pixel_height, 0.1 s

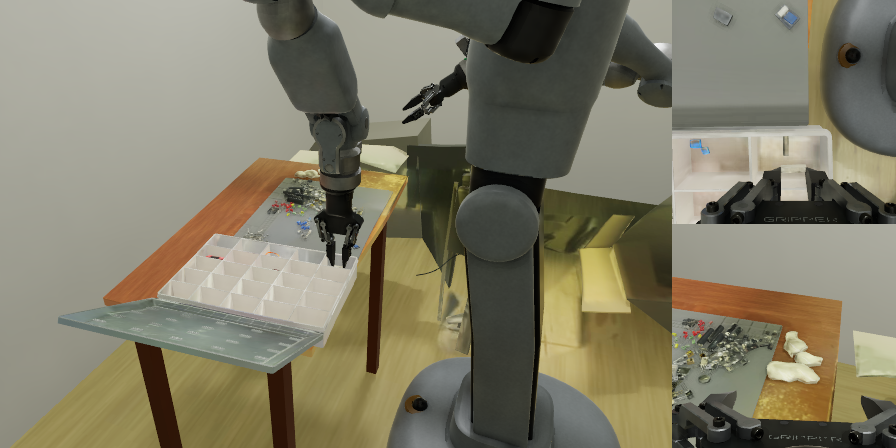R 176 458 1372, -80 59 10, 11 -1 99, 102. L 7 604 887, 0 100 0, 95 0 -31, 21. Camera 648, 0 50 87, 100 0 0

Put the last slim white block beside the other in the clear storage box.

L338270032501499501493
